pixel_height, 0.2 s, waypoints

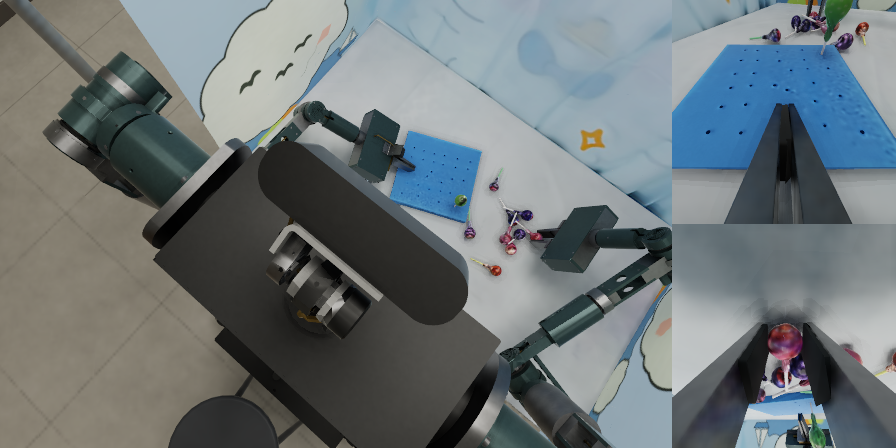R 498 980 206, -26 95 20, -62 -1 -78, 24. L 183 975 390, 81 53 -25, -29 0 -96, 0. Camera 1006, 0 97 24, 100 0 0

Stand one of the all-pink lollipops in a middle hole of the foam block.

R544235052505486498494 L408167031500500500500
